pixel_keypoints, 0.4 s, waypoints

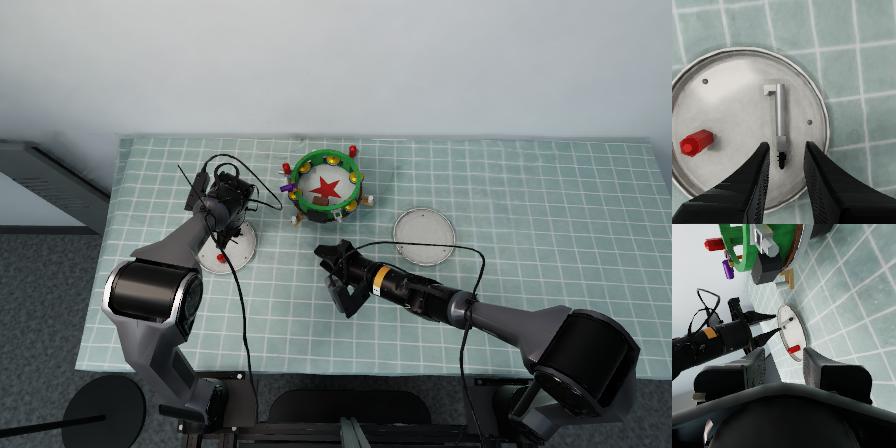R -24 68 759, -79 -26 56, 26 69 68, 33. L -247 4 868, -28 28 92, 20 -92 34, 24. Camera 851, 0 -39 -92

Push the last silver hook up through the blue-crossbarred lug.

R535584532479547506487568519 L398481520396496514393518515
